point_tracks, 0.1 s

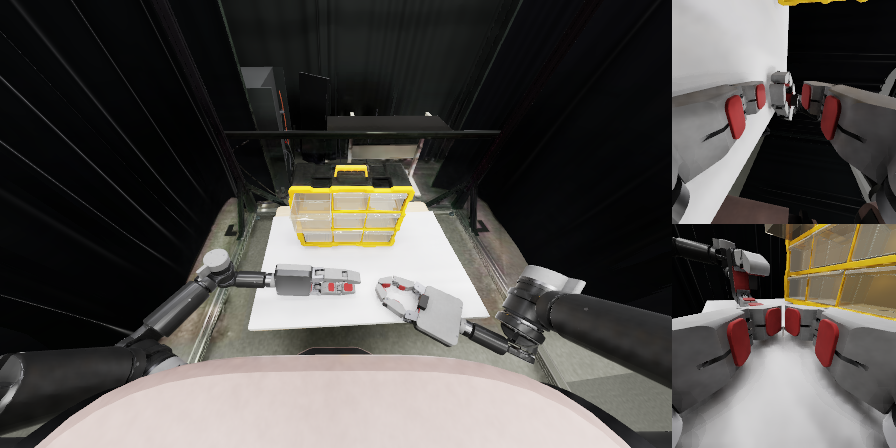R 147 215 672, -86 -35 37, 51 -65 57, 9. L 66 203 644, 99 8 14, 16 -65 -74, 60. Base. Camera 673, 0 -66 -75
0: (410.9, 300.9, 0.627)
1: (375.5, 287.5, 0.664)
2: (378.5, 280.8, 0.680)
10: (320.3, 282.0, 0.627)
11: (358.1, 278.2, 0.614)
12: (352.6, 288.1, 0.673)
base: (0.000, 0.000, 0.000)

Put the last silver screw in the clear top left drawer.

0: (410.7, 299.7, 0.630)
1: (375.1, 287.6, 0.664)
2: (377.9, 280.7, 0.681)
10: (320.2, 282.0, 0.627)
11: (358.1, 278.2, 0.614)
12: (352.6, 288.1, 0.673)
base: (0.000, 0.000, 0.001)
